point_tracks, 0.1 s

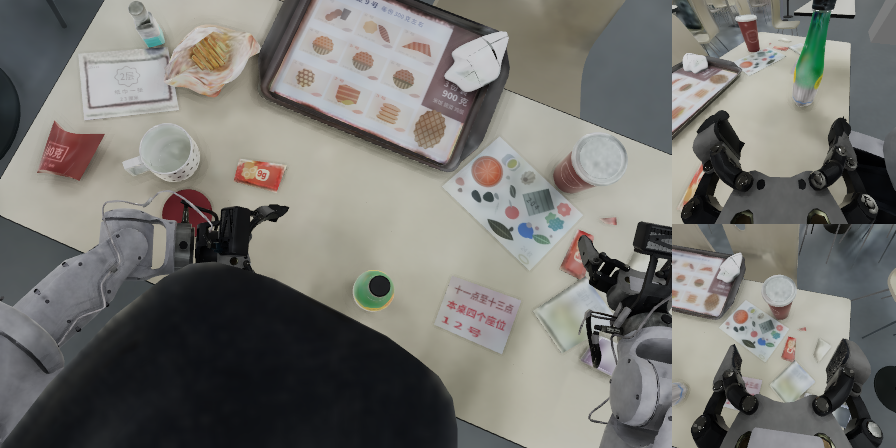R 416 29 833, 16 -70 69, 98 18 -4, 120. L -73 44 919, 98 5 21, -1 99 -17, 120. Camera 1031, 0 -16 -99
0: (643.2, 311.8, 0.750)
1: (577.0, 235.3, 0.836)
2: (675.2, 253.4, 0.830)
10: (212.3, 249.3, 0.894)
11: (288.8, 296.7, 0.907)
12: (290.9, 208.6, 0.931)

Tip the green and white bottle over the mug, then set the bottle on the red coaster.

10: (230.4, 266.7, 0.904)
11: (301.6, 319.9, 0.913)
12: (311.2, 232.1, 0.936)
